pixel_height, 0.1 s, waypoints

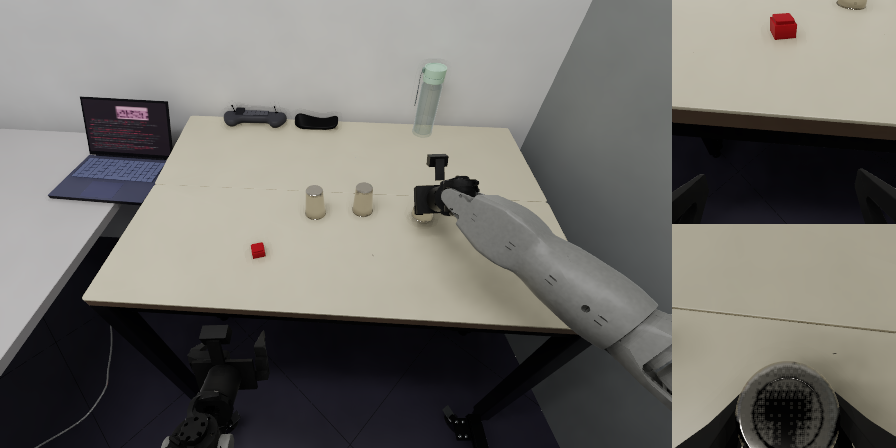R 234 583 623, -4 71 71, 100 0 5, 50. L -188 632 277, 1 40 92, 100 -5 1, 89. Camera 647, 0 73 68, 100 0 0

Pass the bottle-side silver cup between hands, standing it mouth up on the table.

R423194093501500519490 L244317052496504477500
